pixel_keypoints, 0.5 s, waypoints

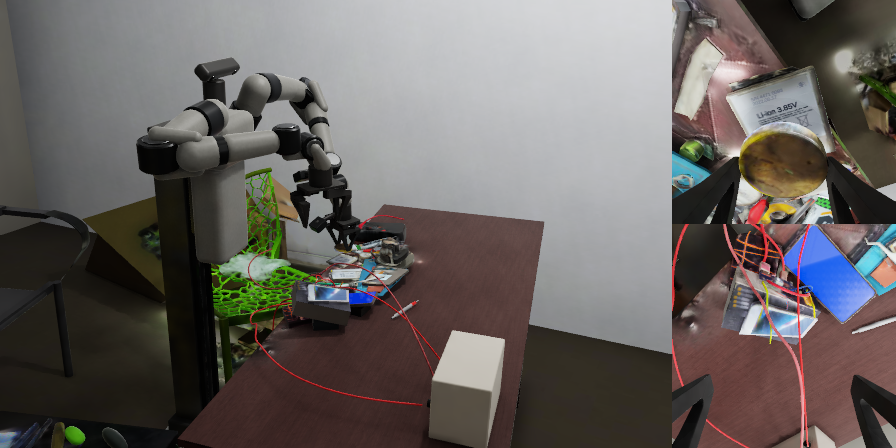R -35 -10 1635, 2 94 35, 86 -19 47, 89. L 22 64 2063, 3 92 38, -58 -29 76, 53. Camera 823, 0 -94 -34

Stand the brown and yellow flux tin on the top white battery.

L508490462509543456512550468
